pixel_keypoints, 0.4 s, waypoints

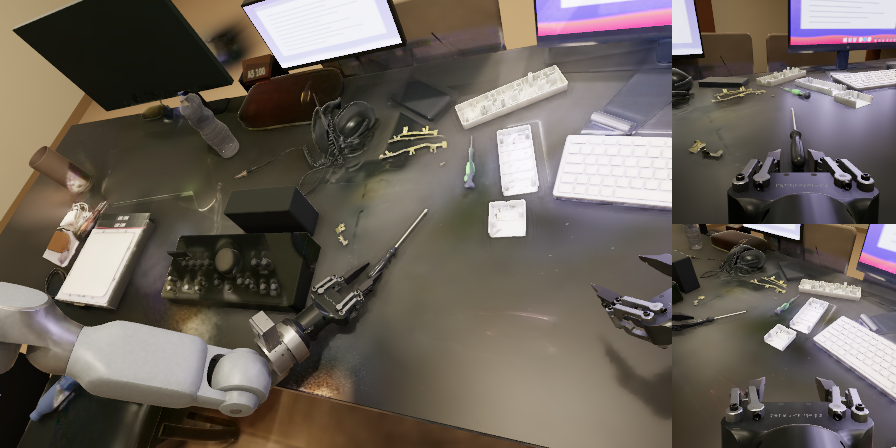R 331 58 508, -1 -20 98, 84 -54 -10, 61. L 66 88 818, 74 -57 35, 64 44 -63, 33. Camera 710, -41 -50 -76

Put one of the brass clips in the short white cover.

R863637500749602500815544500 L478621453536567470512549477
